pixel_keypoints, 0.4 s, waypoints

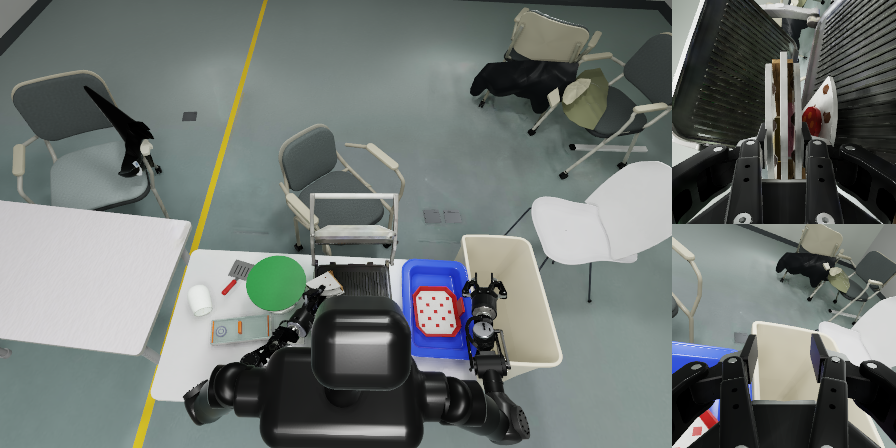R 515 182 1287, 30 -59 75, 92 -3 -39, 48. L -45 232 1270, 46 -58 67, 18 81 56, 29. Camera 1423, 2 -55 -84

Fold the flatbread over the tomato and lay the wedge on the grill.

R640604499630567498646563500 L484632505503597498502591511
